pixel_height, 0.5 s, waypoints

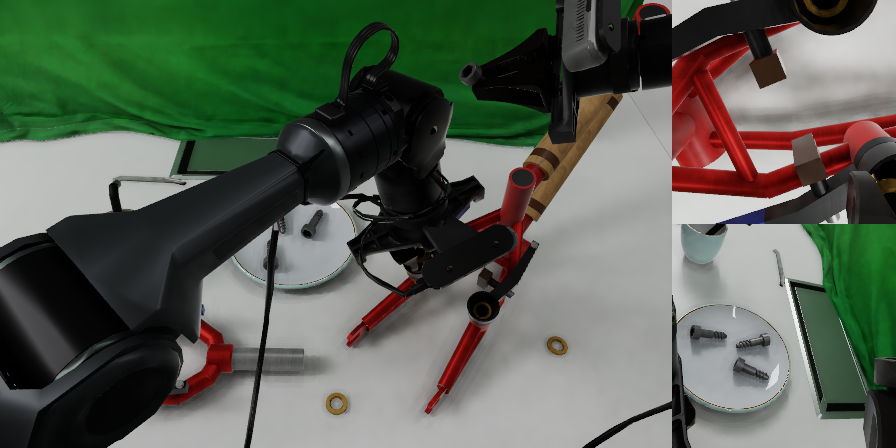R 159 258 424, -81 46 36, 17 -40 90, 12. L 111 422 335, 26 95 17, -87 31 -38, 23. Camera 536, 3 75 67, 100 -3 0

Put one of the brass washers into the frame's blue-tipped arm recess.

R487082278501500500488 L421257110499501501495
